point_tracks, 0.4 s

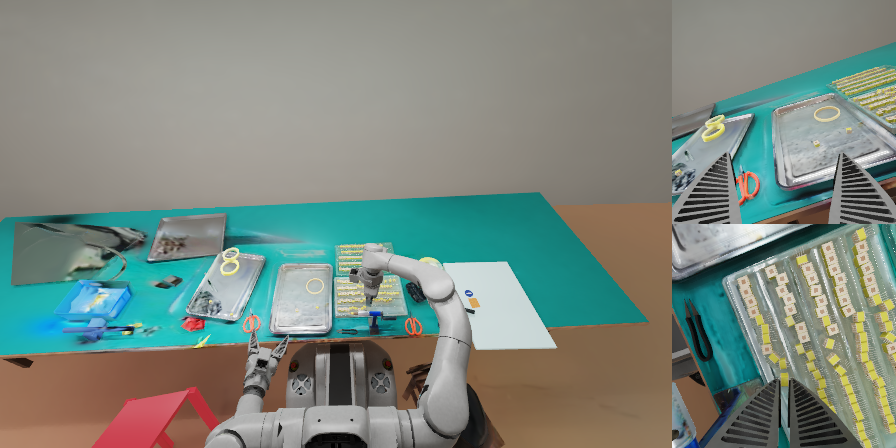R 151 359 1294, 3 74 68, 34 -64 69, 9. L -251 424 1099, 0 -40 92, 96 26 11, 119. Camera 1240, -3 -70 -71
0: (370.9, 287.8, 1.213)
1: (368.6, 306.0, 1.284)
2: (370.3, 300.7, 1.304)
10: (263.3, 360.5, 0.989)
11: (288.4, 338.4, 1.107)
12: (252.7, 330.5, 1.092)

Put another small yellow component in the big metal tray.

0: (371.3, 286.9, 1.208)
1: (369.1, 304.9, 1.281)
2: (370.6, 300.2, 1.298)
